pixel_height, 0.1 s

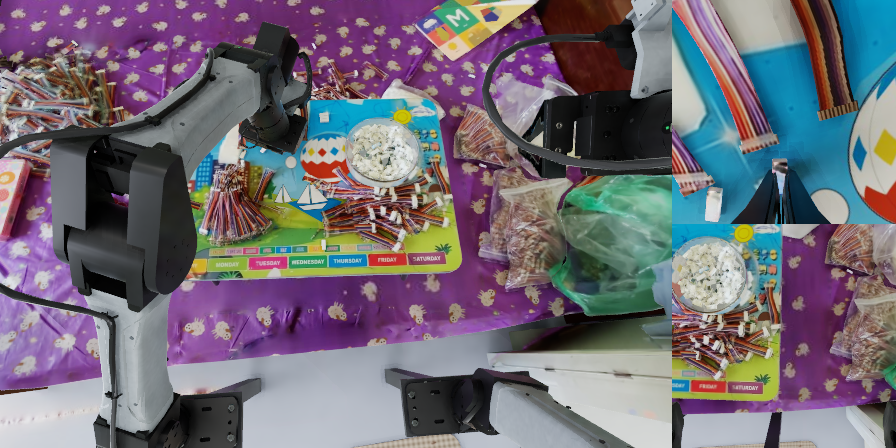R 256 311 204, -5 89 46, 100 1 7, 98. L -85 594 372, 7 98 19, 93 1 -36, 6. Camera 612, 3 94 34, 100 -3 0

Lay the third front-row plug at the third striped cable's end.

R574142301 L281143022501500501496
